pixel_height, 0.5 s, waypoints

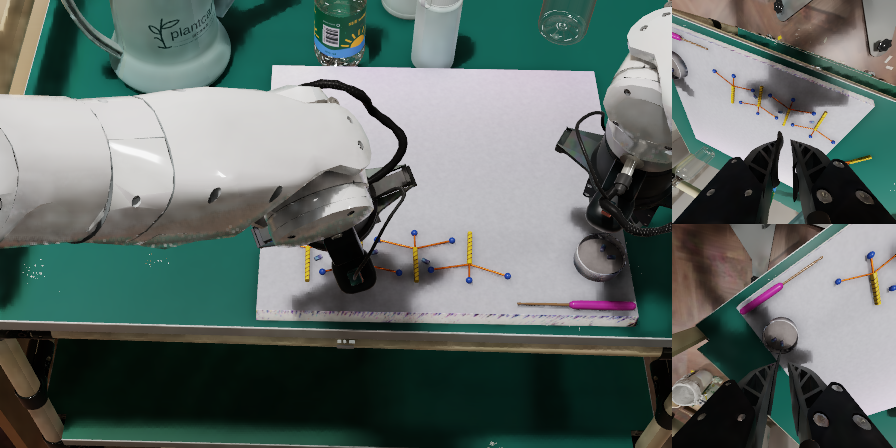R 288 805 552, 9 98 15, -84 -1 54, 16. L 18 773 530, 13 89 43, -92 27 -27, 12. Camera 870, 1 83 56, 100 -1 0

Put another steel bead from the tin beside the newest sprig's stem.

R608237048500500500495 L345222094488429466499
